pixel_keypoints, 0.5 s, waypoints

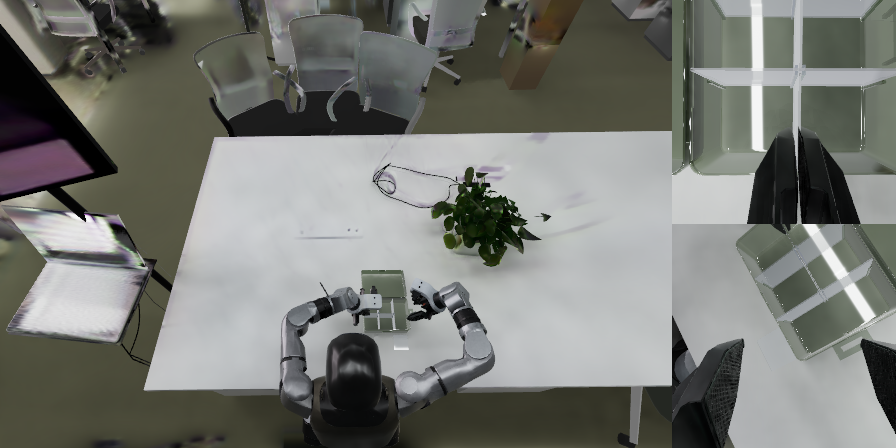R 247 278 1062, -55 45 70, 49 -51 71, 64. L 116 314 1161, 50 49 71, -2 83 -56, 1. Camera 1192, -2 -55 -83

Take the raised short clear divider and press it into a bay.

R605613500571645497580615503 L517617498533640494533625502
